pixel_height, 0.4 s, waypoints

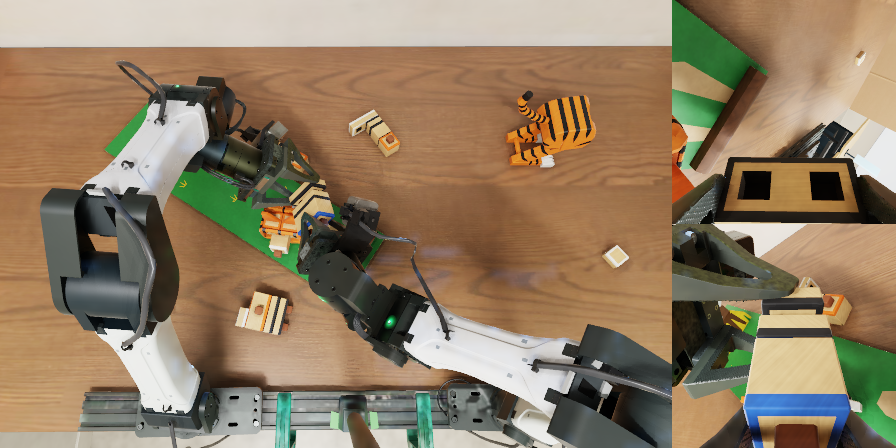R -32 629 222, -39 39 83, 79 61 9, 31. L -54 633 280, 81 57 -16, 59 -76 26, 63. Camera 784, 0 95 33, 100 0 0

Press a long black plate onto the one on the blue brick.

R325213156502507497469 L312200148486504492459
